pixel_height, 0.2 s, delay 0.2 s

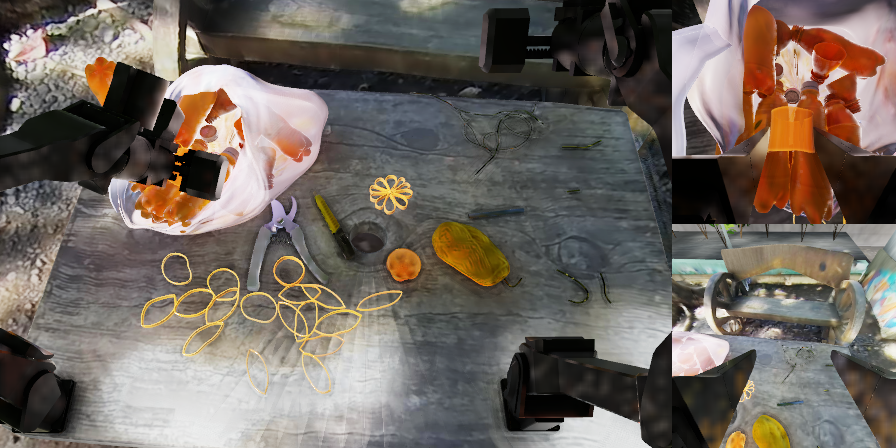R 241 425 487, -2 62 78, 100 1 2, 86. L -231 648 464, 16 86 49, 96 -1 -29, 46. Camera 718, 0 87 50, 100 0 0

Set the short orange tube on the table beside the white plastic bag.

L174167093500500500489
